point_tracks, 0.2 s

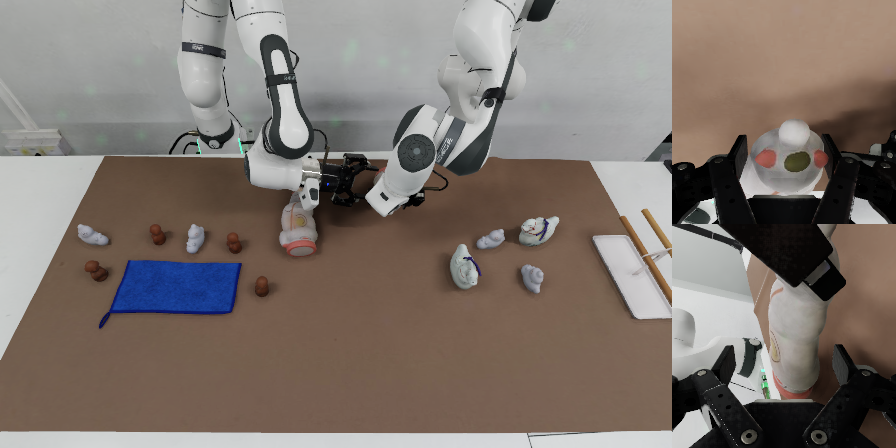R 101 -113 1049, 92 6 39, -26 83 49, 84. L 149 -52 1026, 1 23 97, -100 -5 2, 66. Camera 875, 2 -60 -80
0: (332.5, 178.5, 1.002)
1: (378.6, 166.1, 1.023)
2: (366.8, 199.4, 1.075)
10: (397.9, 190.7, 0.909)
11: (375.3, 204.0, 1.027)
12: (407.0, 205.5, 1.025)

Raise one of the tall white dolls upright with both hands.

0: (346.8, 184.0, 1.024)
1: (391.7, 173.0, 1.047)
2: (378.7, 205.3, 1.097)
10: (397.3, 190.9, 0.909)
11: (382.1, 204.3, 1.026)
12: (399.0, 205.1, 1.026)
